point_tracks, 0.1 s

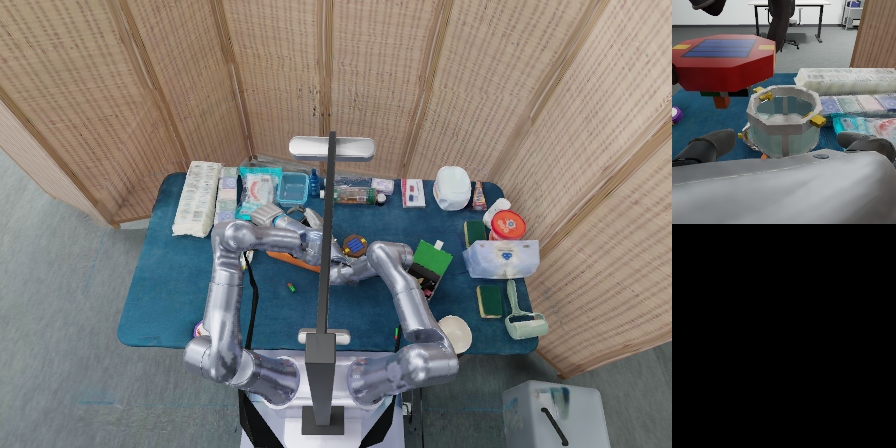R -156 6 1336, -97 10 21, 3 -85 52, 87, tips -17 78 138, -22 154 133, -28 82 85, -45 82 78, -63 85 72. L -183 9 1256, 18 35 92, -68 -63 37, 73, tips -2 79 135, 12 146 149, 16 84 79, 34 89 74, 51 88 66. Camera 1331, 3 -52 -85
0: (323.8, 222.2, 1.311)
1: (287.4, 239.9, 1.309)
2: (290.2, 212.3, 1.364)
3: (-0.017, 0.078, 0.138)
4: (-0.022, 0.154, 0.133)
5: (-0.028, 0.082, 0.085)
6: (-0.045, 0.082, 0.078)
7: (-0.063, 0.085, 0.072)
10: (264.0, 212.5, 1.146)
11: (268.0, 217.6, 1.274)
12: (286.8, 236.6, 1.239)
13: (-0.002, 0.079, 0.135)
14: (0.012, 0.146, 0.149)
15: (0.016, 0.084, 0.079)
16: (0.034, 0.089, 0.074)
17: (0.051, 0.088, 0.066)

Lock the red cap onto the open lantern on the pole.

0: (323.4, 222.0, 1.311)
1: (286.8, 240.6, 1.307)
2: (289.9, 211.2, 1.366)
3: (-0.017, 0.079, 0.138)
7: (-0.063, 0.085, 0.073)
10: (264.1, 212.7, 1.147)
11: (272.7, 222.4, 1.266)
12: (282.2, 232.0, 1.249)
13: (-0.002, 0.079, 0.136)
14: (0.012, 0.145, 0.149)
